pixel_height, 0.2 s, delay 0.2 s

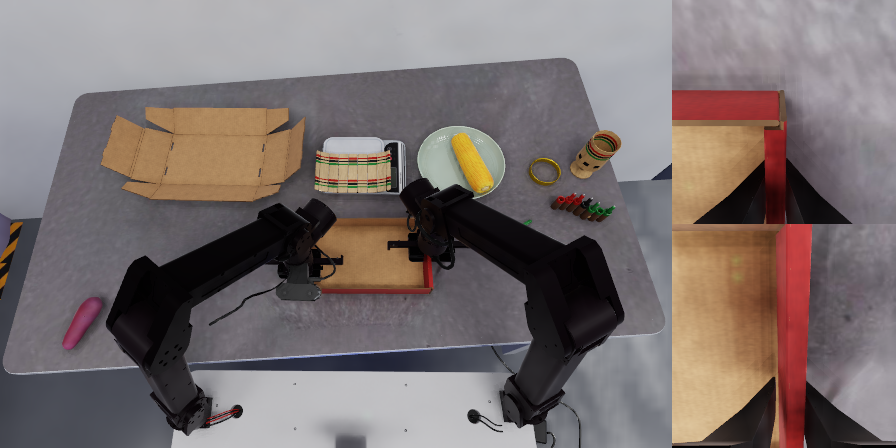R 148 853 295, 1 100 0, 100 -1 -3, 14. L -116 849 267, -2 100 1, -100 -2 2, 8. Camera 878, -5 91 41, 100 5 0

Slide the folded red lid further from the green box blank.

R428258024500499500486 L304273027498500500492
